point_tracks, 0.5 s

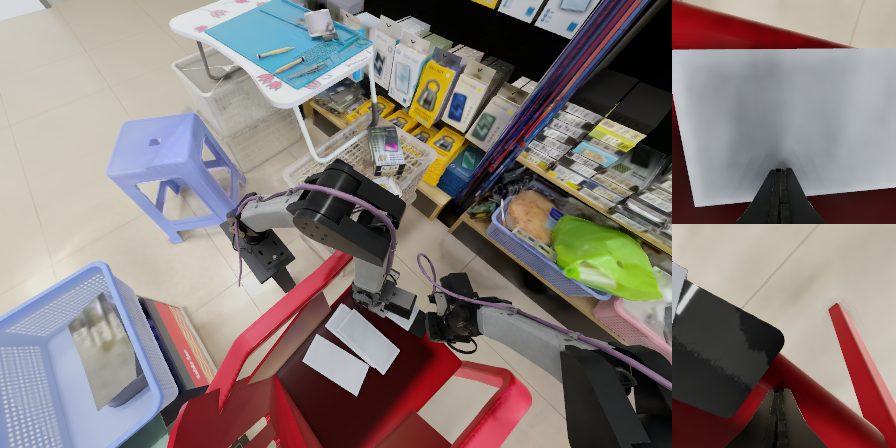R 277 307 685, -8 54 83, 99 12 2, 0. L 115 229 723, 19 43 88, 81 45 -39, 0. Camera 1044, 0 -47 -88
0: (454.7, 324.3, 0.585)
1: (430.4, 332.3, 0.685)
2: (437.4, 333.1, 0.686)
10: (372.4, 293.8, 0.617)
11: (377.5, 302.7, 0.719)
12: (371.6, 298.9, 0.727)

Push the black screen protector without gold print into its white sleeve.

0: (444.7, 317.3, 0.590)
1: (422.2, 326.4, 0.690)
2: (429.1, 327.3, 0.690)
